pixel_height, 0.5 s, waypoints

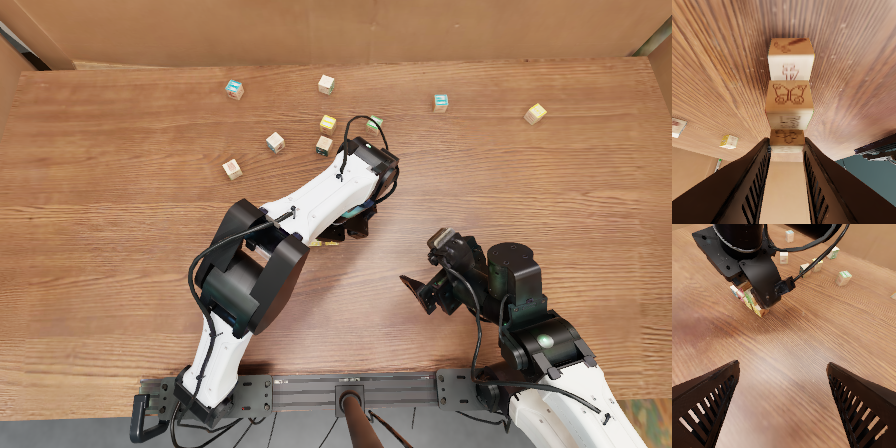R 160 667 157, -52 64 56, 73 0 68, 94. L -56 715 239, -51 86 -1, 3 1 -100, 29. Camera 790, 0 95 32, 100 0 0

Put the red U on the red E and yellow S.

R425262123500500500501 L307230064499500501489
